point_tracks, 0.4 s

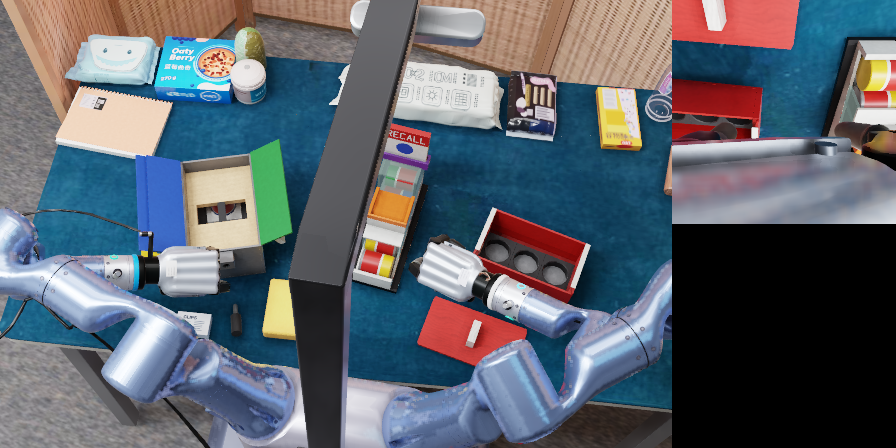R 195 78 1452, 12 9 99, -96 -26 14, 76, tips -23 59 137, -29 153 136, -29 83 76, -47 87 73, -63 88 64. L -237 105 1488, 2 38 93, 100 5 -4, 27, tips 32 84 133, 38 131 132, 36 85 76, 53 87 71, 71 91 66. Camera 1463, 0 -48 -87
0: (449.3, 266.6, 1.333)
1: (475.7, 276.5, 1.445)
2: (421.6, 261.8, 1.459)
3: (-0.023, 0.059, 0.137)
4: (-0.029, 0.153, 0.136)
5: (-0.029, 0.083, 0.076)
6: (-0.047, 0.087, 0.073)
7: (-0.063, 0.088, 0.064)
10: (190.2, 260.6, 1.376)
11: (215.9, 283.8, 1.487)
12: (189.5, 282.5, 1.489)
13: (0.032, 0.084, 0.133)
14: (0.038, 0.131, 0.132)
15: (0.036, 0.085, 0.076)
16: (0.053, 0.087, 0.071)
17: (0.071, 0.091, 0.066)

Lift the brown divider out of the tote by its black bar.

0: (449.5, 266.9, 1.333)
1: (477.4, 277.1, 1.445)
2: (420.2, 261.6, 1.459)
3: (-0.023, 0.060, 0.137)
4: (-0.029, 0.152, 0.136)
10: (204.8, 215.2, 1.373)
11: (228.9, 240.3, 1.485)
12: (203.6, 241.1, 1.485)
